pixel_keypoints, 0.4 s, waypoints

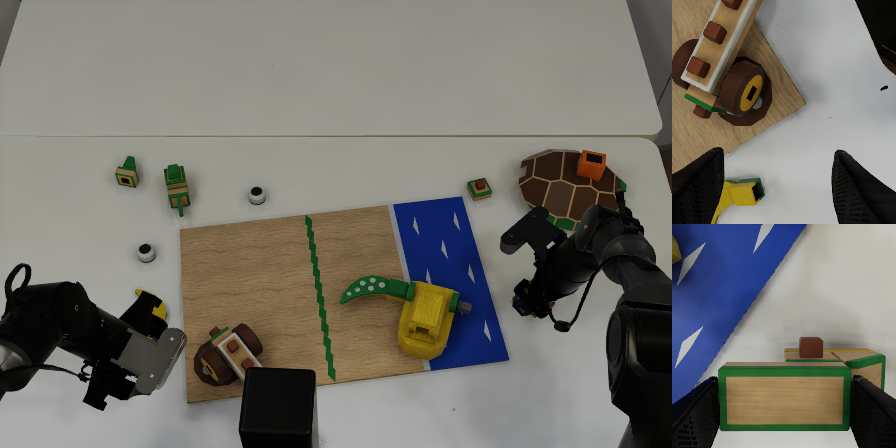R 286 96 1176, -18 38 91, 73 -57 38, 63. L -229 178 1037, 30 40 86, -43 87 -26, 55. Camera 1082, 0 -58 -82

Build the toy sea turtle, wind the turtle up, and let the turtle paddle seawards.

R736559500674635496722567504 L266672500303753500334669500
